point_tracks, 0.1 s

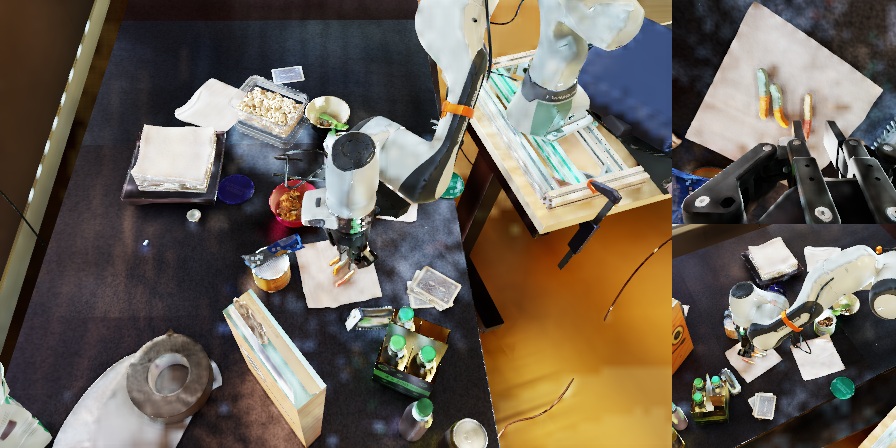R 27 75 1072, 0 54 84, 68 62 -40, 23. Camera 1016, 1 -54 -84
0: (350.0, 229.3, 0.971)
1: (341.7, 253.1, 1.080)
2: (355.9, 266.4, 1.063)

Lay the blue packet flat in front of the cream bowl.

0: (350.1, 239.3, 0.994)
1: (341.4, 262.0, 1.103)
2: (355.8, 274.5, 1.087)
